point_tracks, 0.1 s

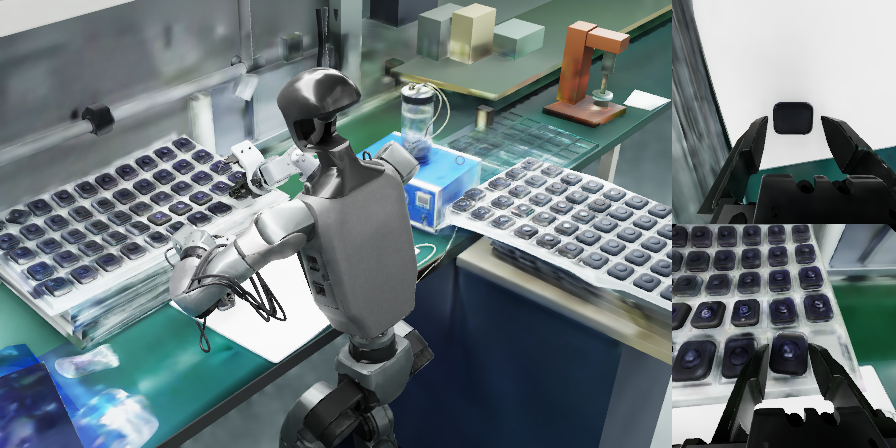R -210 -74 1850, -52 19 83, 74 -37 55, 42. L -233 145 1712, 29 66 70, 64 41 -65, 59. Camera 1084, 0 -84 -54
0: (265.7, 177.8, 1.750)
1: (229.7, 195.4, 1.833)
2: (252.4, 185.5, 1.867)
10: (198.5, 258.0, 1.628)
11: (232.9, 303.9, 1.686)
12: (211.8, 285.9, 1.738)

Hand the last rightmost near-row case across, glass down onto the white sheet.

0: (269.4, 167.2, 1.737)
1: (232.0, 184.6, 1.816)
2: (249.3, 178.3, 1.846)
10: (197.1, 249.6, 1.611)
11: (234.4, 293.1, 1.674)
12: (212.8, 274.0, 1.725)
